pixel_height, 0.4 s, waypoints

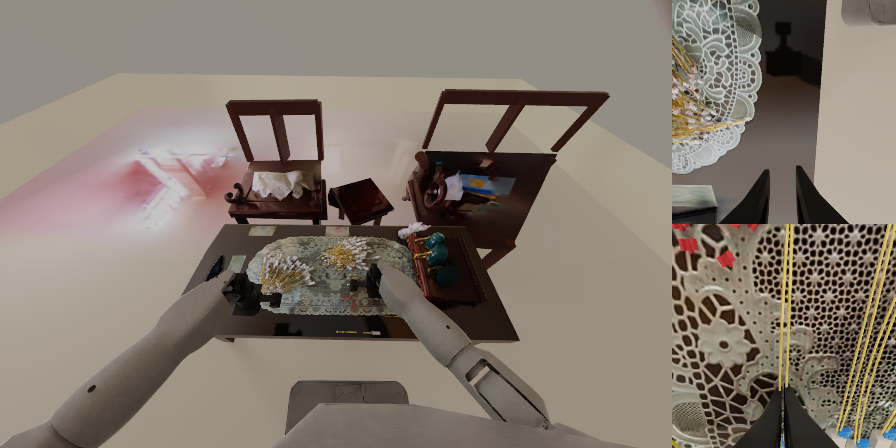R 167 901 332, 1 100 -1, 1 1 100, 2. L -277 739 220, 0 100 -1, -3 -1 -100, 17. Base. Camera 914, 0 78 63, 100 0 0

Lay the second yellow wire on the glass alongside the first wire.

R373293043502499501498 L256308174500500500501 B500500500
